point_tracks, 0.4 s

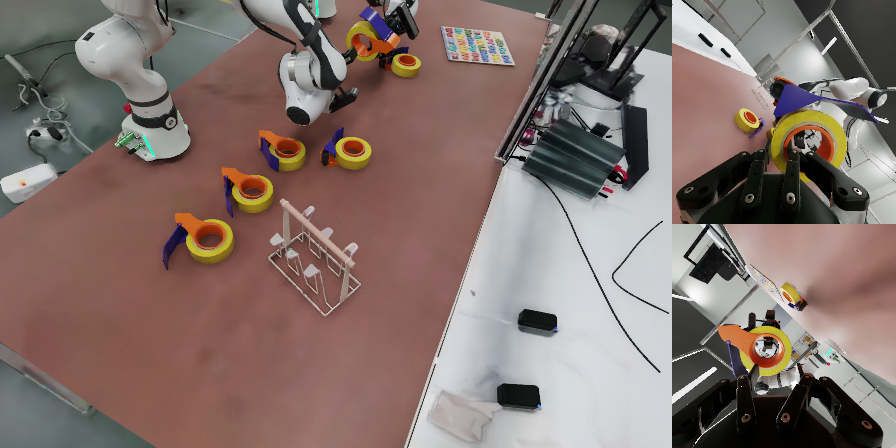R 32 -545 1213, 40 -71 58, -70 17 69, 64. L 125 -583 1276, -45 75 -49, -54 -66 -52, 28. Camera 873, 6 -59 -80
0: (330.8, 72.4, 1.143)
1: (355.6, 48.3, 1.184)
2: (336.7, 61.0, 1.242)
10: (386.5, 34.2, 1.335)
11: (369.4, 45.4, 1.264)
12: (376.3, 58.2, 1.289)

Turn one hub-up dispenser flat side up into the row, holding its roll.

0: (335.5, 73.2, 1.147)
1: (360.7, 48.5, 1.185)
2: (341.9, 61.1, 1.245)
10: (389.5, 33.0, 1.318)
11: (376.0, 46.0, 1.246)
12: (379.0, 51.5, 1.256)
